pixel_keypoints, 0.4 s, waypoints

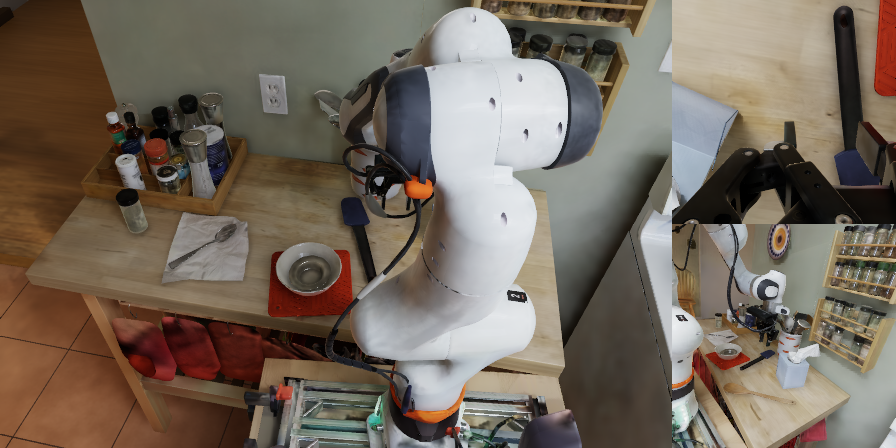R 129 -43 1169, -1 74 67, -100 -3 1, 49. Camera 964, 0 -70 -71

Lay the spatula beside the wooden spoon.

R539403521550465525522469520
